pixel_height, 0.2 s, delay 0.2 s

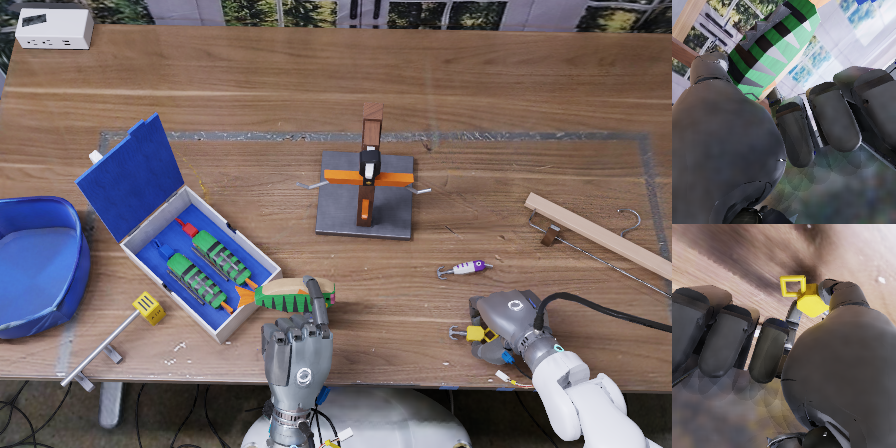R 233 1164 313, -2 100 -2, -12 -2 -99, 21, tips -70 -146 225, -69 -176 227, -35 -148 128, -15 -150 123, 1 -156 118. L -47 1036 337, -22 35 91, -4 -94 35, 47, tips -61 142 222, -62 201 222, -27 155 120, -5 155 118, 13 161 109. Camera 1195, 0 92 40, 100 0 0

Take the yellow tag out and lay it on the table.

R475335018501499500479t500500500i500500500 L305297158500500500453i500500500r500500500
